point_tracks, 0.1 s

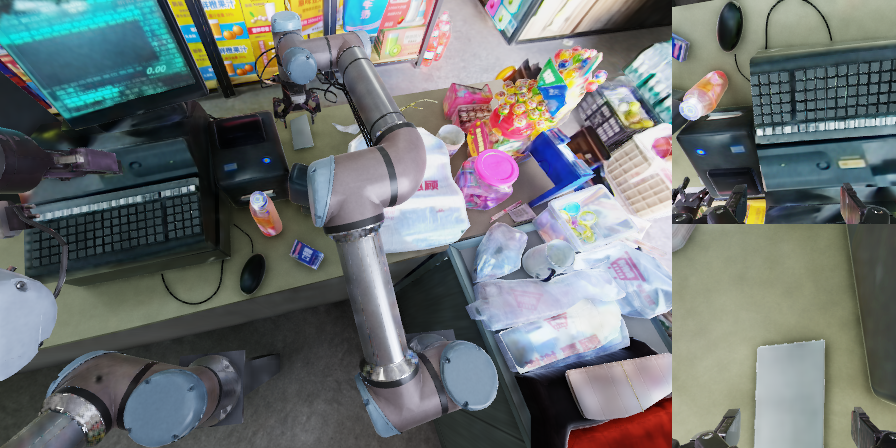R -126 -339 966, 0 53 85, -97 19 -12, 87. L -390 -87 453, -4 -11 99, -99 10 -3, 76. Camera 812, 4 -38 -92
0: (294.9, 92.1, 0.864)
1: (314.5, 122.4, 0.972)
2: (283.5, 127.0, 0.959)
10: (9.1, 161.4, 0.333)
11: (61.4, 172.7, 0.451)
12: (122.5, 166.8, 0.454)

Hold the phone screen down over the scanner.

0: (296.0, 95.6, 0.883)
1: (315.2, 125.0, 0.991)
2: (284.7, 129.4, 0.978)
10: (2.5, 170.0, 0.335)
11: (73.2, 175.3, 0.456)
12: (111.5, 164.5, 0.450)
